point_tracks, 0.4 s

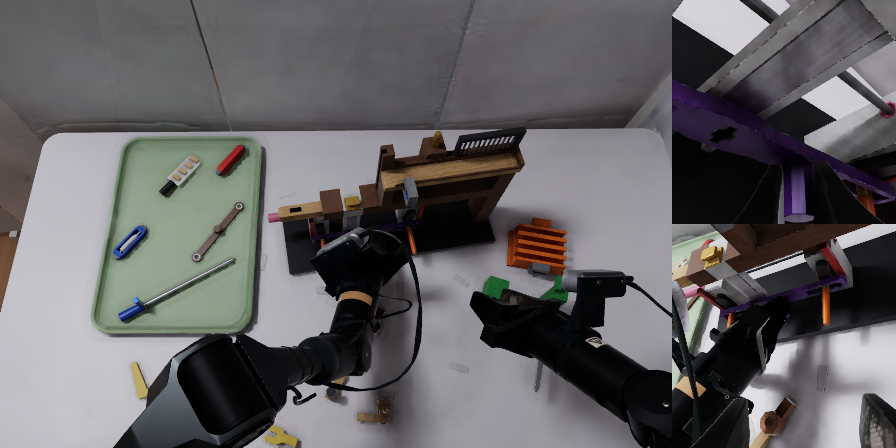R 202 97 683, -48 -37 80, 85 3 52, 47. L 62 26 876, 23 -67 71, 69 -40 -60, 13. Camera 864, 0 -41 -91
0: (572.9, 352.7, 0.587)
1: (475.7, 301.2, 0.665)
2: (512.5, 298.8, 0.700)
10: (359.4, 296.1, 0.791)
11: (381.5, 236.3, 0.866)
12: (366.7, 243.9, 0.886)

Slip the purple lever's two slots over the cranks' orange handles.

0: (573.0, 352.7, 0.587)
1: (475.5, 301.2, 0.665)
2: (512.8, 298.7, 0.700)
10: (361.1, 294.6, 0.792)
11: (382.2, 235.6, 0.869)
12: (369.0, 242.2, 0.886)
